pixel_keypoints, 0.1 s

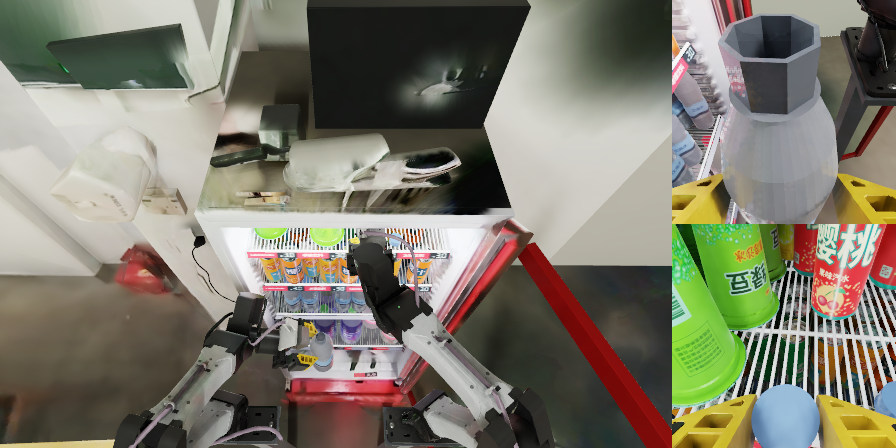R 67 40 847, -9 -54 84, 100 -8 5, 29. L -54 289 861, 92 21 34, 2 82 -57, 51. Camera 1448, -1 -57 -82

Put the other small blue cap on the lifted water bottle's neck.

R541601494524551497533549496 L428674500477692513478672487
